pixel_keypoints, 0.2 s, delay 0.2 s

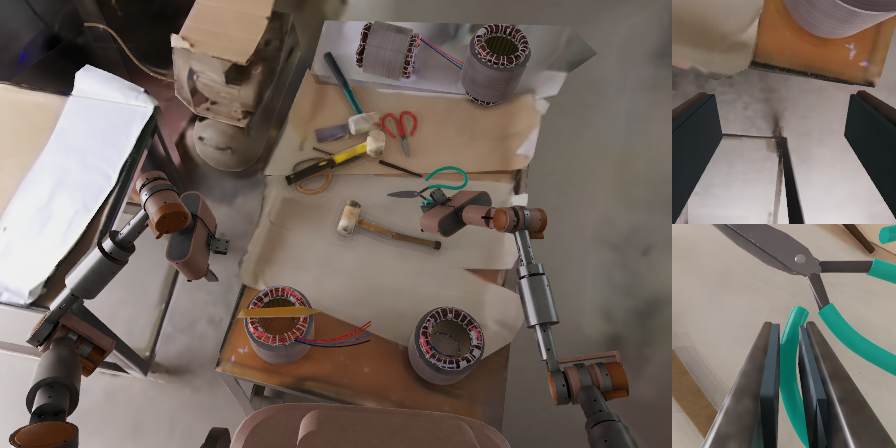R 224 -37 1434, -37 -10 92, 82 -51 27, 8. L -249 81 1207, 17 50 85, -7 87 -49, 56. Camera 1329, 2 -45 -89

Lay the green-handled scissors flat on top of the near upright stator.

R637504434599505436605497436 L357517500376586499382532501
